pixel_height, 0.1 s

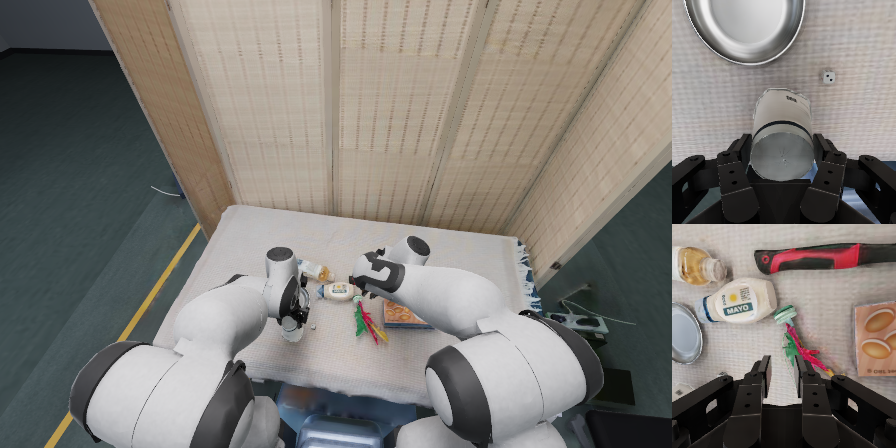R 102 947 483, -32 94 6, 93 33 -18, 22. L -166 973 392, -3 98 -17, 98 -1 -20, 55. Camera 1091, -1 76 64, 100 1 0

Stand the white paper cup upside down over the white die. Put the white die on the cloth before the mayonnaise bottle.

R371293144500500501501 L292322118500499501500
